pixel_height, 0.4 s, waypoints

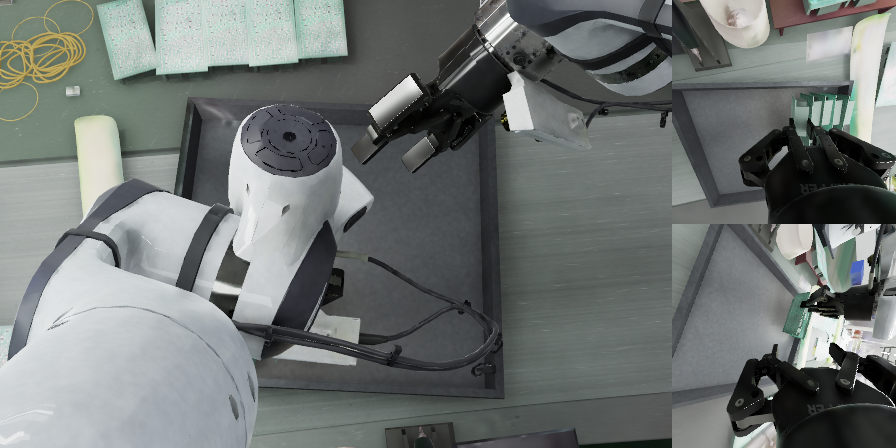R 47 782 445, -66 67 -35, -59 -74 -31, 88. L -67 868 320, -10 99 0, -99 -10 5, 24. Camera 959, 0 90 43, 100 0 0

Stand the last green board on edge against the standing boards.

R382163177500500500499 L272312072500500500476
